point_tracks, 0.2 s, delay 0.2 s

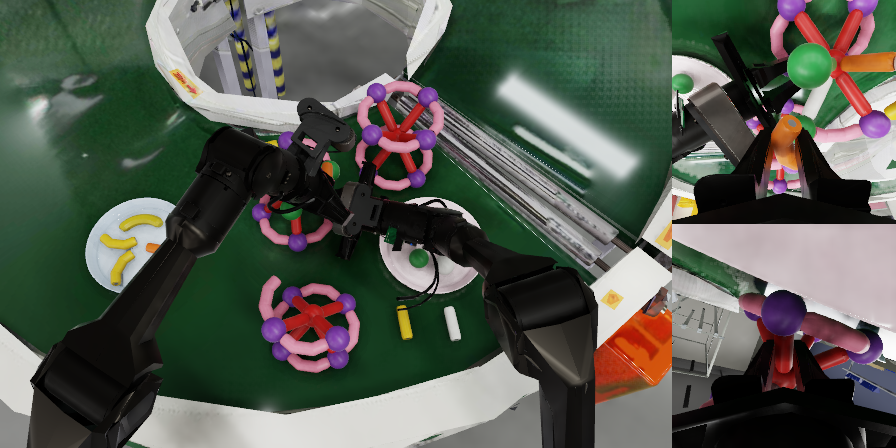R -36 -39 899, -85 -21 48, -28 96 -7, 17. L -23 -56 766, 29 0 96, -75 -62 23, 18. Camera 838, -1 -44 -90
0: (377.1, 215.7, 0.841)
1: (318.1, 191.1, 0.901)
2: (312.0, 211.6, 0.898)
10: (289.8, 179.1, 0.651)
11: (310.6, 177.9, 0.770)
12: (330.1, 193.6, 0.761)

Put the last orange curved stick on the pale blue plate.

0: (376.0, 216.8, 0.841)
1: (315.6, 196.6, 0.899)
2: (312.3, 207.8, 0.898)
10: (288.3, 179.1, 0.645)
11: (313.8, 182.1, 0.762)
12: (324.2, 190.4, 0.758)
